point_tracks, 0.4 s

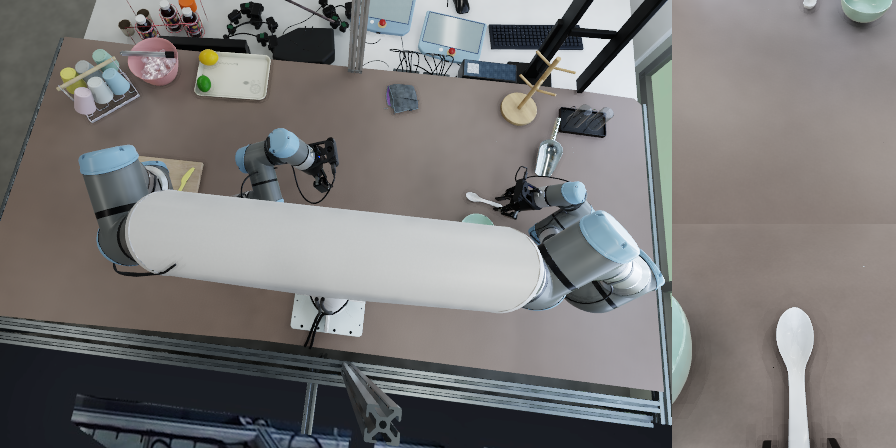R 641 -79 1697, -55 6 83, 29 -92 26, 42. L -24 -164 1416, 41 19 89, 14 95 -26, 87. Camera 1624, 1 -27 -96
0: (525.3, 200.9, 1.597)
1: (496.0, 211.3, 1.689)
2: (499.1, 197.0, 1.705)
10: (312.0, 163.1, 1.309)
11: (330.9, 189.7, 1.402)
12: (326.6, 159.7, 1.430)

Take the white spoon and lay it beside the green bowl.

0: (530.0, 199.3, 1.573)
1: (499.3, 213.1, 1.662)
2: (503.8, 192.3, 1.685)
10: (312.0, 163.2, 1.309)
11: (330.9, 189.8, 1.401)
12: (326.5, 159.7, 1.430)
